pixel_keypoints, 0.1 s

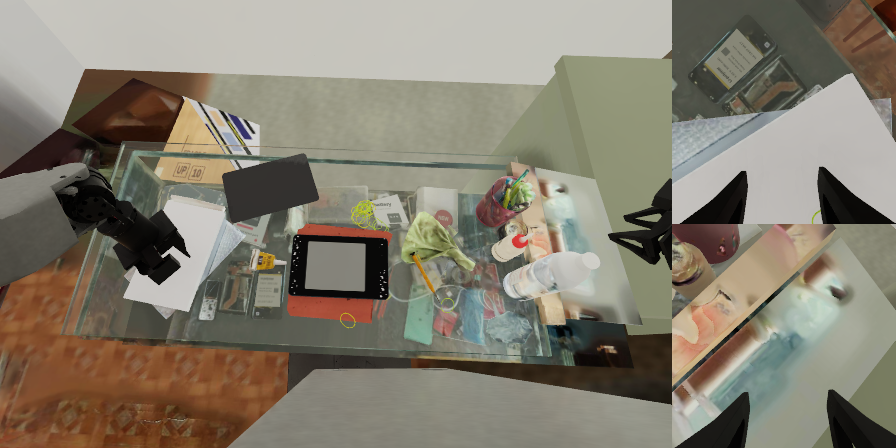R 545 8 628, -34 -13 93, 73 -66 17, 48. L -311 73 645, 23 55 80, -71 66 -24, 43. Base. Head 0 69. Camera 701, 0 -36 -93

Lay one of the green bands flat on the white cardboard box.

R866522500774526499797488501 L309508494338576493367539494
